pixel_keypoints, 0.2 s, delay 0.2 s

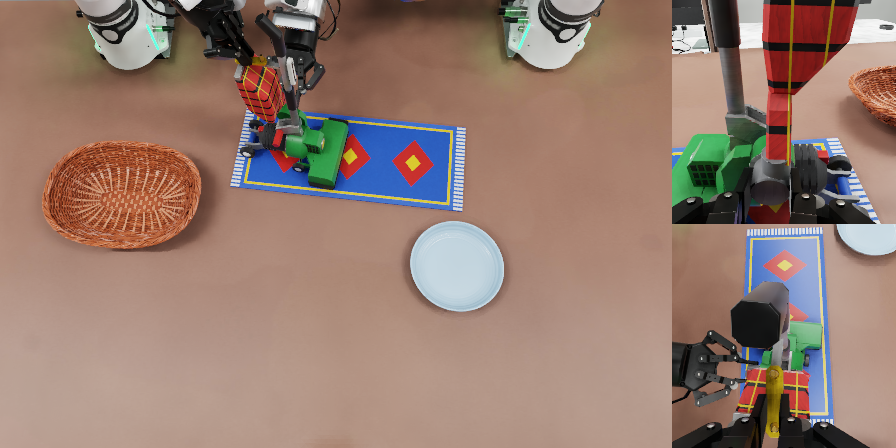R -160 -296 849, 37 35 86, -12 94 -33, 14. L -105 -275 1085, -19 98 8, -97 -20 11, 31. Camera 1039, -2 -33 -94

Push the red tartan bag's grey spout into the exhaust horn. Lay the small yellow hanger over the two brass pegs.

R370177507413229513406274501 L464237500437312501470322499
